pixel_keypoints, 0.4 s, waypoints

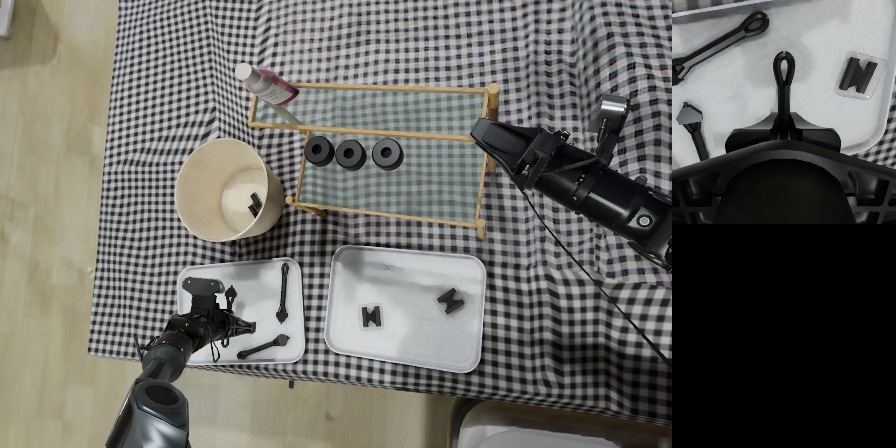R 171 -114 559, -78 -54 33, -31 -13 -94, 9. L -228 194 966, 12 1 99, -99 -7 12, 11. Camera 931, -30 -13 -95

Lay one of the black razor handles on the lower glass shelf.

R733437502640366495639358510 L429634386446610400456616400
